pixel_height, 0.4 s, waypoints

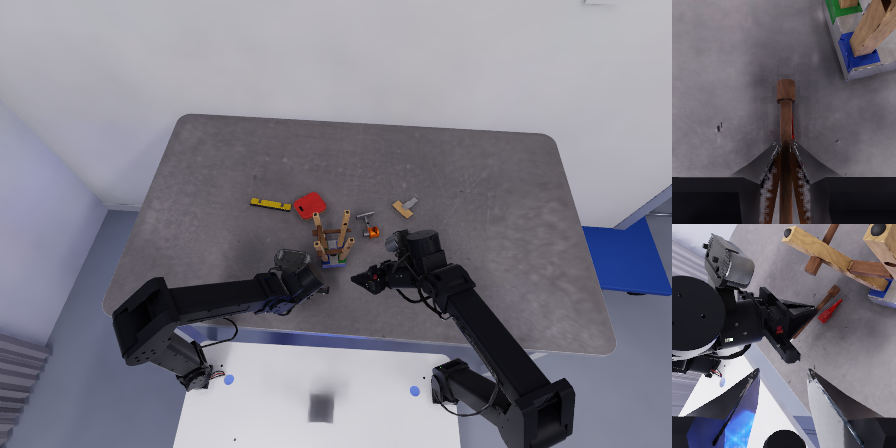R 55 790 315, -83 53 17, 54 69 49, 30. L -95 931 362, 8 84 54, 99 -1 -14, 7. Camera 973, 0 86 50, 100 0 0

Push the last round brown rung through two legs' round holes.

R352279163501504497498 L289281060505536498493
